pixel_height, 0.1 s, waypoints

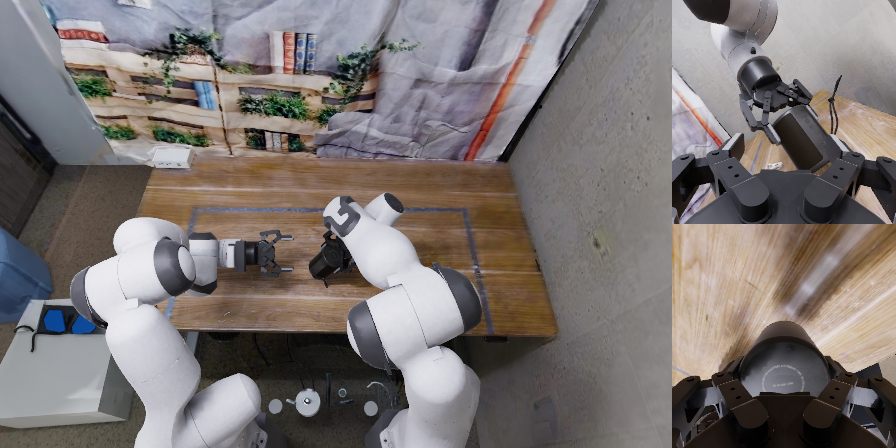R -2 1110 588, -51 86 -6, 50 24 -83, 77. L -121 1075 589, 100 0 0, 0 60 -80, 85. Camera 1239, 1 84 55, 100 -1 0

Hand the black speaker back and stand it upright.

R330258137498502519460 L292254165499500500500
